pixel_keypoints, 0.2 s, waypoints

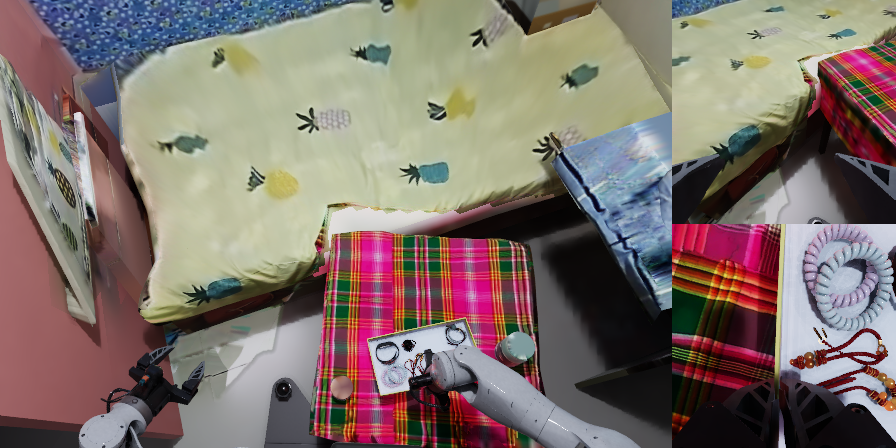R 245 427 1239, -12 46 88, -20 -88 44, 2. L -350 312 1084, 33 -41 85, 91 38 -17, 79. Camera 1357, -1 -44 -90

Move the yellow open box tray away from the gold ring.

R602693526589708527587700524
